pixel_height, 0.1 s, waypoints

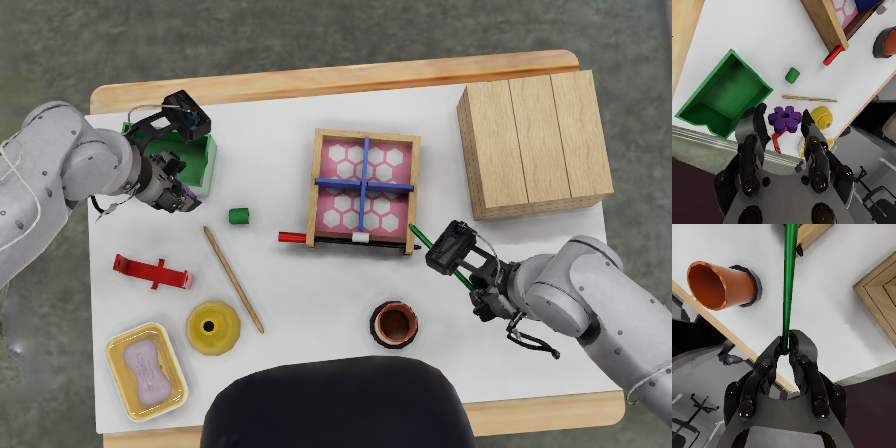R 202 1239 113, -31 95 5, 61 16 78, 8. L -218 1212 254, 37 93 0, 64 -26 -73, 45. Camera 1345, 0 99 17, 100 0 0

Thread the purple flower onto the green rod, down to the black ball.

R452287118499513511492 L206186145497488488487
